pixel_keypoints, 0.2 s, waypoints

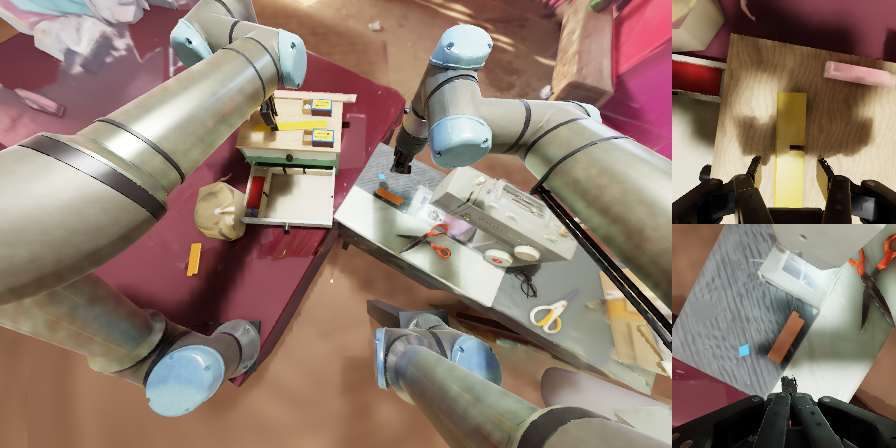R 180 -167 574, -2 30 95, -5 95 -30, 0. L -206 -345 628, -1 29 96, -11 -95 29, 56. Camera 680, 2 -30 -95

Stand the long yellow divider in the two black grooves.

R574376499 L426295509439336505439360510
